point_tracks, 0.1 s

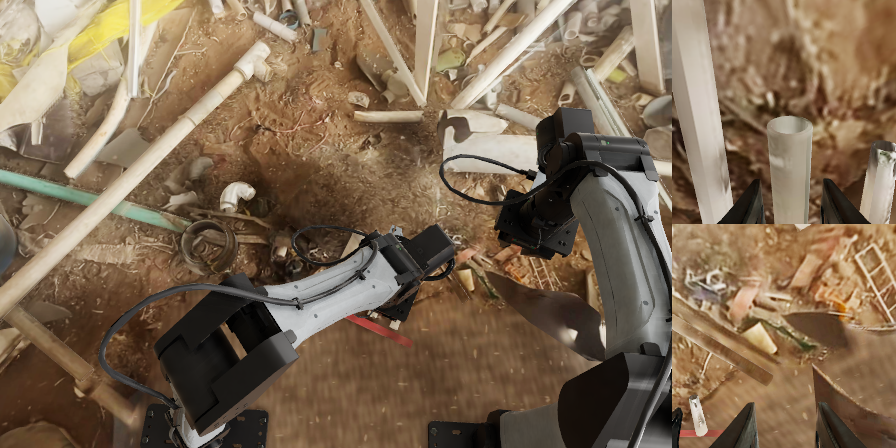R 277 30 691, 0 39 92, 91 38 -16, 30. L 77 133 792, 3 31 95, 91 39 -15, 31. Camera 801, -1 -38 -93
0: (549.3, 211.1, 0.581)
1: (499.2, 237.2, 0.695)
2: (530.6, 249.9, 0.687)
10: (384.5, 286.6, 0.678)
11: (392.7, 304.9, 0.788)
12: (366.0, 292.9, 0.796)

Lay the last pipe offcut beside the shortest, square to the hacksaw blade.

0: (549.2, 211.2, 0.581)
1: (499.1, 237.3, 0.695)
2: (530.7, 250.0, 0.687)
10: (385.8, 281.6, 0.652)
11: (394.8, 301.5, 0.762)
12: (366.7, 289.0, 0.770)
